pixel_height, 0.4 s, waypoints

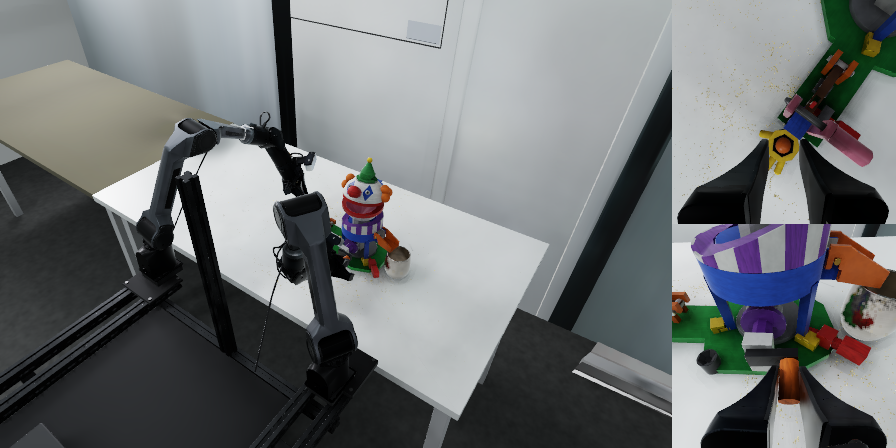R 26 894 925, 58 51 64, 74 1 -67, 15. L -104 857 1199, 41 91 -6, -11 -1 -99, 25. Camera 948, 0 63 77, 100 -1 0

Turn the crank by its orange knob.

R343260057502500499485 L303194091500500500500
